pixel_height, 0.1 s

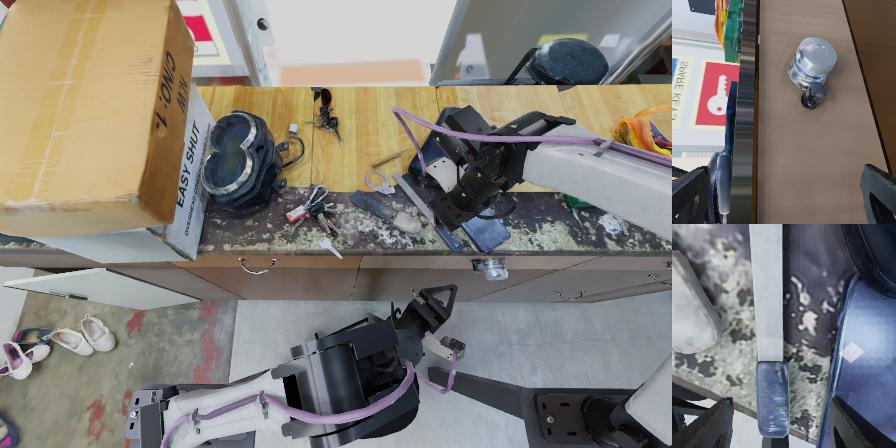R 223 558 241, -1 100 3, 84 -1 54, 49. L 220 641 89, 79 18 59, -4 97 -24, 79. Camera 797, -1 93 37, 100 1 0

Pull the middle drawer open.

R449221233496499498499 L465298119520527510497
